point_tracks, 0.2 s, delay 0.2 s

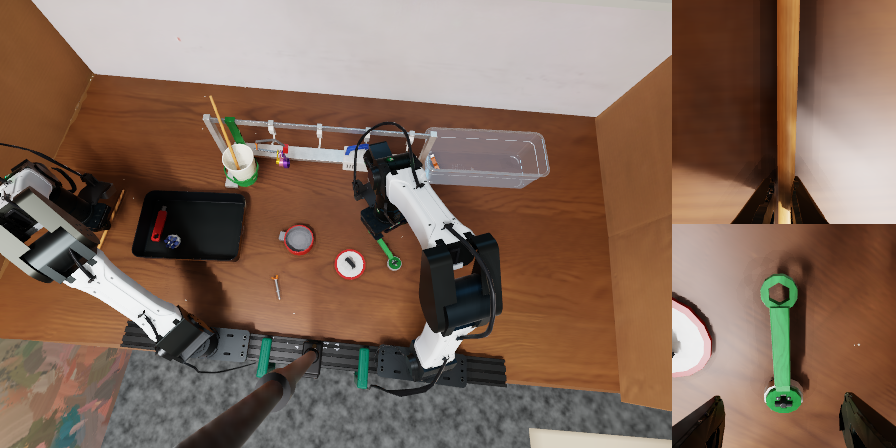R 116 14 822, 4 44 90, 86 -48 20, 52. L -616 4 903, 0 34 94, 99 15 -5, 6. Camera 871, 1 -34 -94
0: (388.7, 205.4, 0.715)
1: (371.2, 236.7, 0.815)
2: (395.8, 222.5, 0.829)
10: (72.9, 208.3, 0.790)
11: (110.3, 226.4, 0.902)
12: (100.9, 224.9, 0.904)

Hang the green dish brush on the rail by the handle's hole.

0: (387.7, 211.1, 0.723)
1: (373.2, 243.7, 0.821)
2: (397.1, 229.1, 0.834)
10: (73.1, 208.6, 0.792)
11: (108.9, 226.7, 0.904)
12: (101.8, 225.5, 0.905)
